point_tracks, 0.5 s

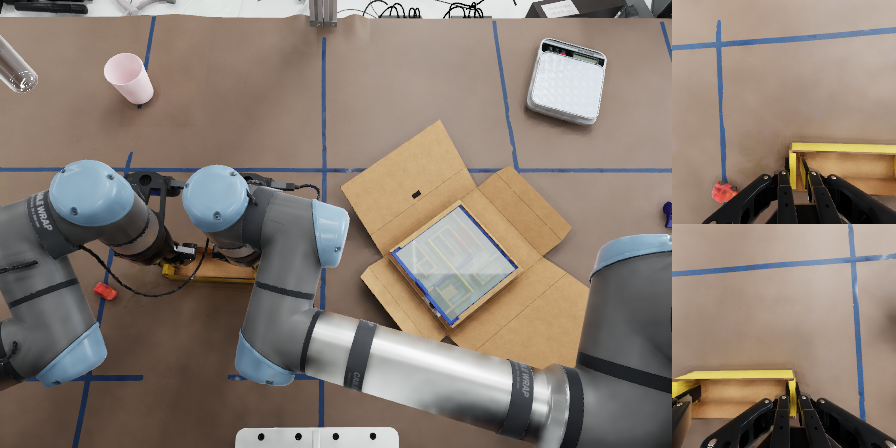R -141 73 790, 0 35 94, 100 5 -1, 10. L -302 70 790, -5 34 94, 100 6 3, 21. Camera 792, 1 -35 -94
0: (246.5, 244.0, 0.677)
1: (250.8, 263.6, 0.790)
2: (267.0, 264.5, 0.789)
10: (146.9, 242.4, 0.677)
11: (182.0, 263.0, 0.790)
12: (159.6, 261.8, 0.789)

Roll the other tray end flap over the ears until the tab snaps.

0: (245.1, 245.3, 0.677)
1: (254.1, 265.4, 0.789)
2: (265.1, 265.9, 0.788)
10: (146.8, 242.4, 0.677)
11: (181.8, 263.0, 0.790)
12: (159.7, 261.8, 0.789)
